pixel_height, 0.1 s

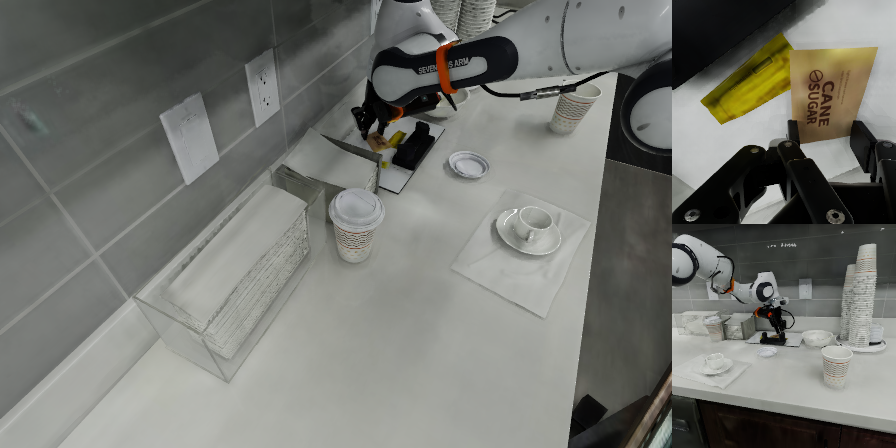R 97 557 818, -9 97 21, -92 0 -40, 41. Camera 576, 0 74 67, 100 -1 0

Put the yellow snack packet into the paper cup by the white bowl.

R369127030501485501461
